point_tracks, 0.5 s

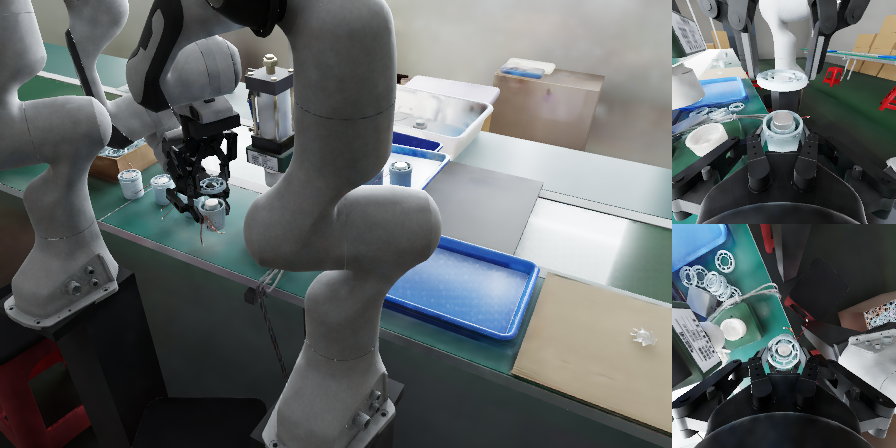R -256 -93 1112, 2 82 57, -79 36 -49, 52. L -268 -26 1175, 54 74 -40, -81 32 -49, 51. Camera 744, -1 -82 -57
0: (201.3, 124.4, 1.043)
1: (226.4, 173.1, 1.129)
2: (194.3, 184.4, 1.094)
10: (188.1, 173.3, 1.223)
11: (196.7, 217.4, 1.158)
12: (226.8, 207.2, 1.192)

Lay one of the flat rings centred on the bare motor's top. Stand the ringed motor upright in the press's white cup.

0: (197.7, 124.3, 1.051)
1: (213.9, 176.0, 1.127)
2: (199.3, 180.7, 1.112)
10: (187.0, 173.8, 1.219)
11: (204.9, 214.7, 1.163)
12: (218.0, 210.0, 1.178)
